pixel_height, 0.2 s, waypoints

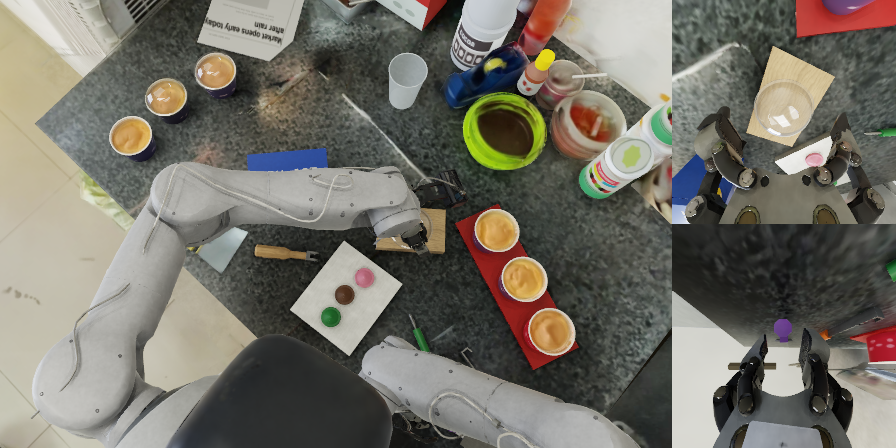R 179 1125 -56, 39 88 -26, 57 -1 82, 45. L 157 1121 302, 30 95 11, 36 0 -93, 120. Camera 1174, 0 97 26, 100 0 0

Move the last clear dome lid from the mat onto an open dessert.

R431411037500499501499 L412227038500499501501
